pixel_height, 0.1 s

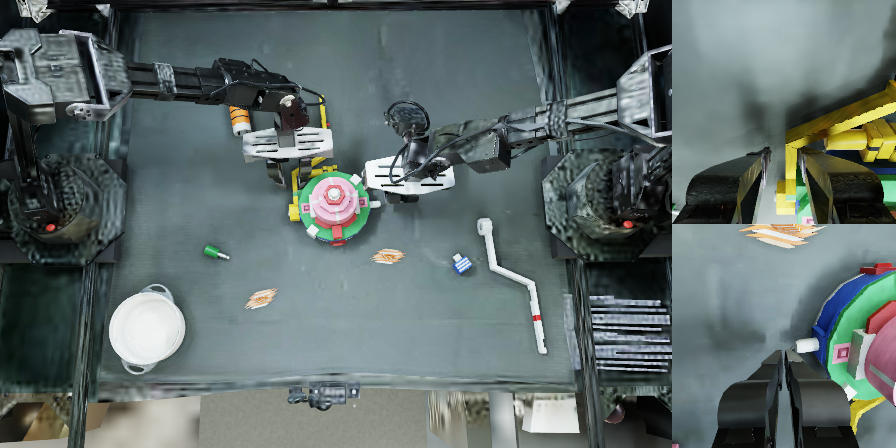R 96 953 280, -25 97 -3, -96 -25 -8, 0. L -80 971 315, 1 95 -31, 100 1 8, 20. Camera 990, 0 97 24, 100 0 0

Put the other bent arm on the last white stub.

R398195072501496501500 L293175039501499498501
